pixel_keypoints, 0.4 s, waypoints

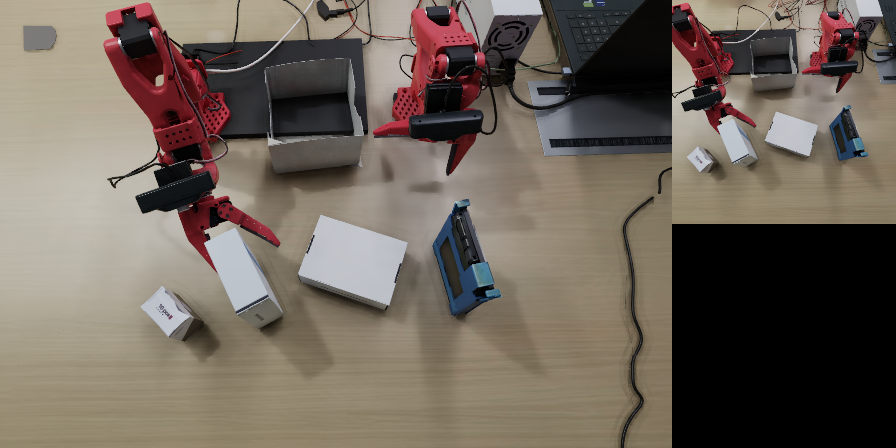R -135 54 553, 31 95 8, -93 32 -18, 71. L 151 -83 620, 5 71 70, 100 0 -7, 116. Camera 605, -1 -35 -94

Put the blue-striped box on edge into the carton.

R348409368422529430347570423 L612303505
